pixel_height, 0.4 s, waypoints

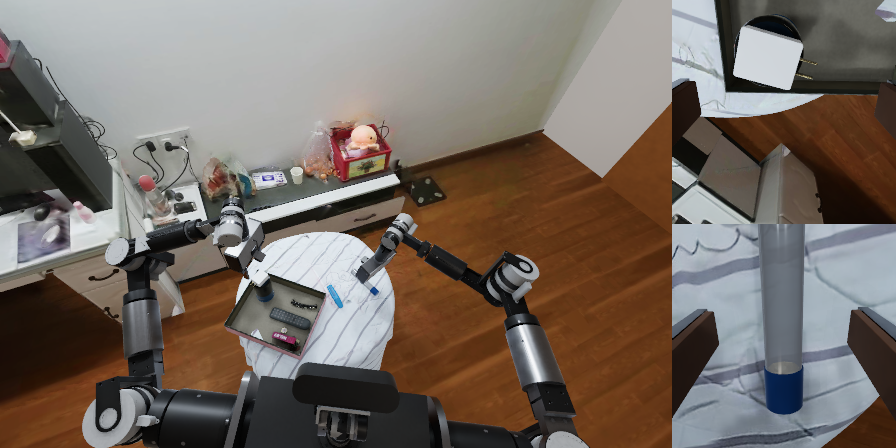R 152 1100 616, -12 98 13, 74 1 67, 54. L -247 929 554, 0 100 0, -34 0 -94, 74. Camera 1165, 2 78 62, 100 -3 0

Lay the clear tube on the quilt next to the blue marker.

R366282020500502500490 L253266235500500500501
